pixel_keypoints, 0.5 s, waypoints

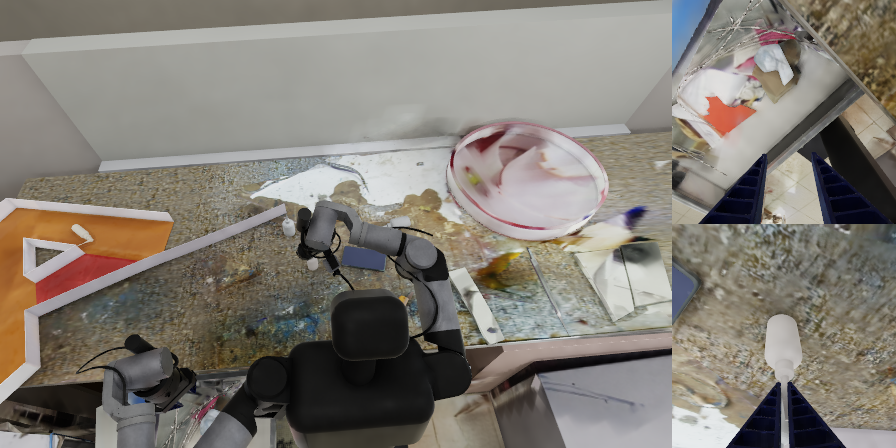R -83 98 1229, -12 40 91, -80 50 -32, 7. L -413 482 1018, 2 57 82, 65 -63 42, 40. Camera 1166, -2 -57 -82

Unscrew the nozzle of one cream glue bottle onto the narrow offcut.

R479519481479536482474540484 L339728507370724511346763501
